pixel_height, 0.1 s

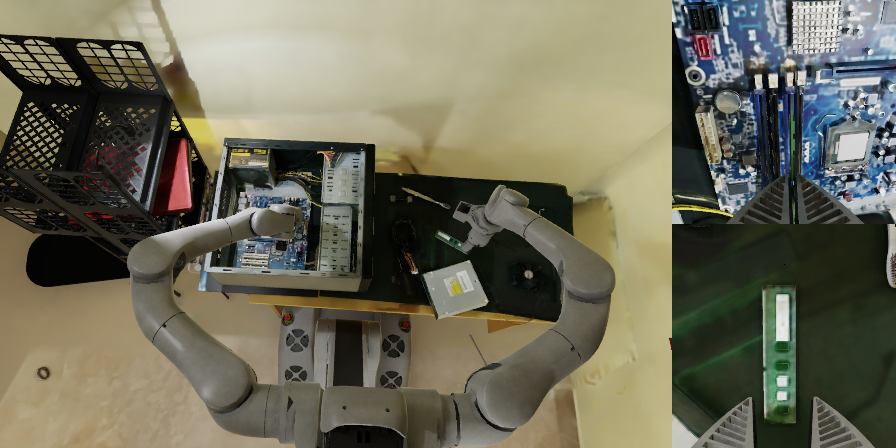R 457 1322 433, 1 100 1, 52 -1 85, 42. L -144 1300 515, -7 90 42, -99 -11 6, 2. Camera 1377, 1 94 35, 100 -2 0

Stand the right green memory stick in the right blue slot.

R467242055500500500501 L286216073500500500498
